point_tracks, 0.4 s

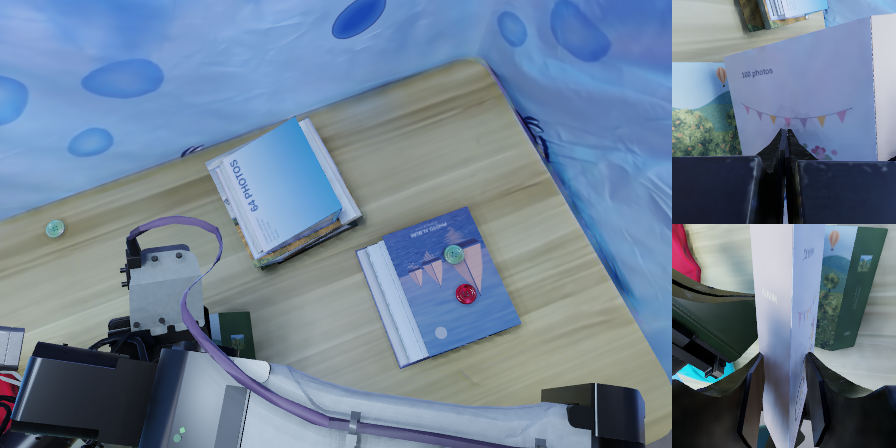R -171 164 546, -37 0 93, 92 -12 37, 32. L -210 170 611, 57 -63 52, 49 -24 -84, 0. Camera 762, -1 -32 -95
0: (176.9, 429.2, 0.434)
1: (137.7, 392.9, 0.536)
2: (191.8, 381.2, 0.555)
10: (59.6, 467.8, 0.549)
11: (150.8, 375.4, 0.603)
12: (147.2, 375.4, 0.620)

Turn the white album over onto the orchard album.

0: (177.2, 434.9, 0.458)
1: (93.2, 405.0, 0.534)
2: (186.9, 389.1, 0.584)
10: (53.6, 471.0, 0.557)
11: (147.2, 382.7, 0.599)
12: (146.1, 382.0, 0.617)
